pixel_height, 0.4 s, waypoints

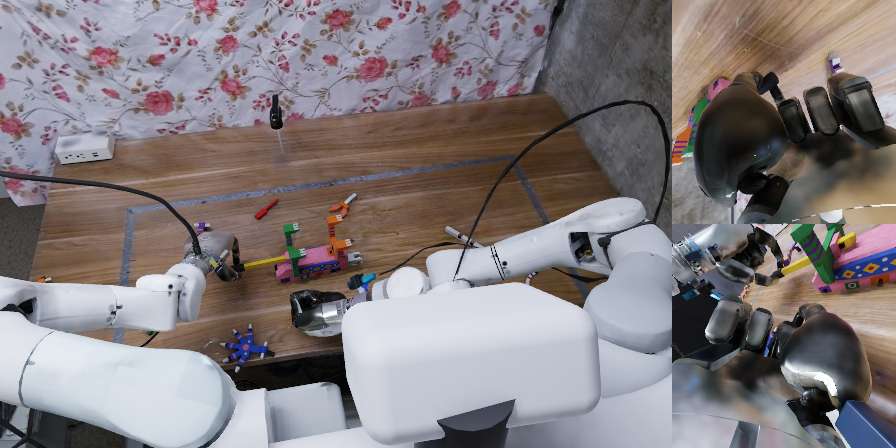R -79 1000 589, -48 41 78, 75 -26 60, 0, tips 7 -168 230, 6 -172 232, 9 -149 145, 31 -152 139, 49 -153 126. L -216 993 660, 24 96 12, -32 -4 95, 14, tips -30 160 223, -30 185 221, -17 158 128, 3 162 122, 21 171 111. Camera 1060, 0 78 62, 100 0 0

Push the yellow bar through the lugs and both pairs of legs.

R329297058461522525500 L238269067500500500486t500500500i500500500
